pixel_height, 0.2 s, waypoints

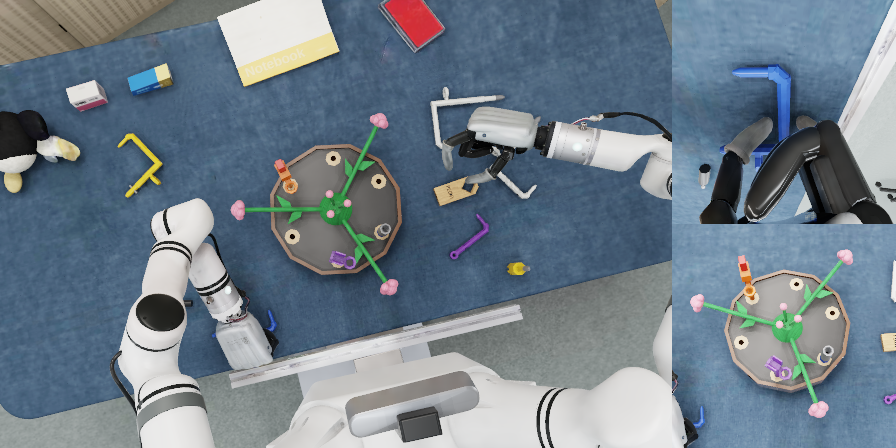R 215 842 173, -55 36 -75, -82 -8 57, 30, tips -21 100 117, -37 127 139, -30 83 79, -44 83 63, -60 81 54. L -169 1001 -124, -30 95 -7, 34 4 -94, 23, tips 17 98 119, 42 120 139, 32 81 77, 43 81 61, 56 86 48. Camera 1008, 0 99 10, 100 0 0

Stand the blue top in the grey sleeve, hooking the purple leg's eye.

R461173166500500500506t500501499i500499500 L249337005500500500477t498503495i500492497
